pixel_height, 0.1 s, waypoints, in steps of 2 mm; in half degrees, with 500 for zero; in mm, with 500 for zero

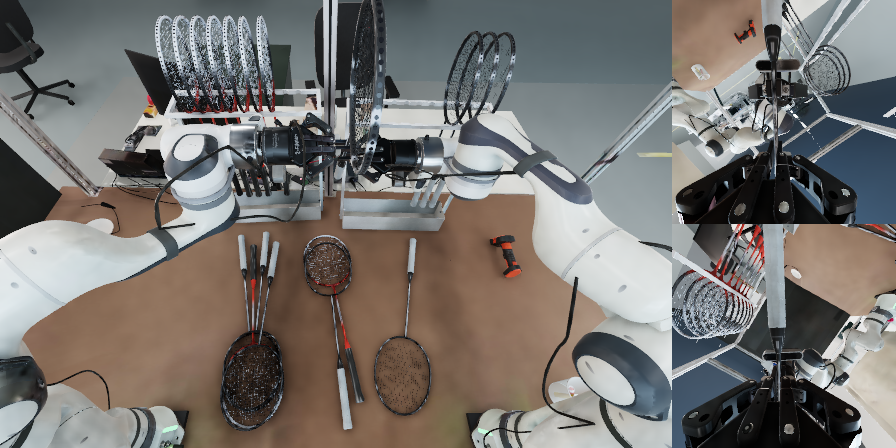R 30 471 531, -100 0 -5, 4 56 -83, 9. L 34 395 479, 100 0 6, -4 -57 82, 8. Camera 1116, 2 81 58, 100 -3 0

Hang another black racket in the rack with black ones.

R350157322500499499526 L348145360498500499492
